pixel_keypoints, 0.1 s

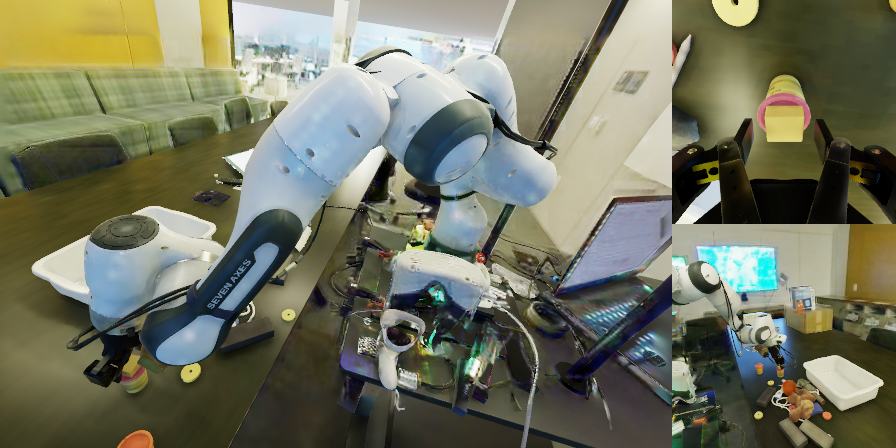R -399 266 520, -40 75 52, -15 51 -85, 58. Camera 634, 15 -84 -53

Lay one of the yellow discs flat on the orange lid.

R295644478310671481277729479
